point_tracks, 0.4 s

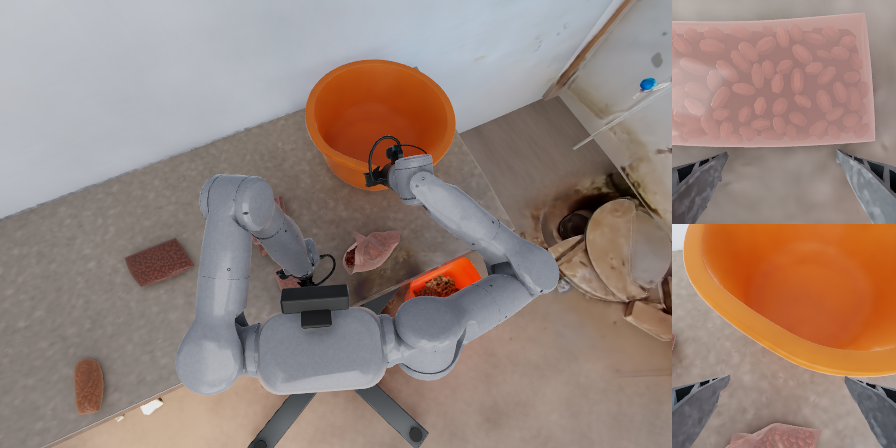R 135 -138 1025, -12 -18 98, 97 -21 9, 82. L -93 168 1211, 1 35 94, -35 -88 34, 82. Camera 1209, -1 -35 -94
0: (397.1, 176.4, 0.908)
1: (366.9, 177.8, 1.021)
2: (402.5, 170.6, 1.029)
10: (304.0, 266.3, 1.099)
11: (302.6, 261.1, 1.229)
12: (312.5, 289.8, 1.194)

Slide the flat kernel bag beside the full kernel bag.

10: (283.8, 272.9, 1.094)
11: (282.8, 267.9, 1.223)
12: (295.7, 295.6, 1.190)
